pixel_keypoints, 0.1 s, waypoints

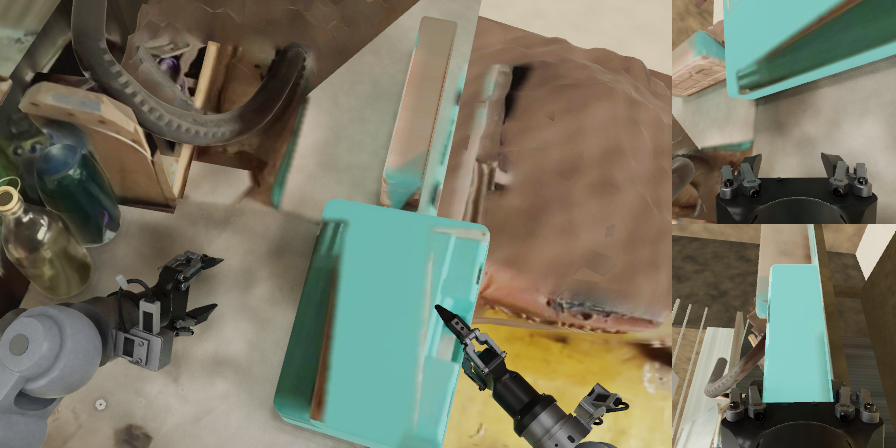R 150 136 1017, -62 -64 46, 13 49 86, 63. L -169 83 998, 43 -16 89, -17 95 25, 68. Camera 1024, 0 -45 -89

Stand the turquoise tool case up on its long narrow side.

R687722457625620488628638453 L325622500377629499385546501
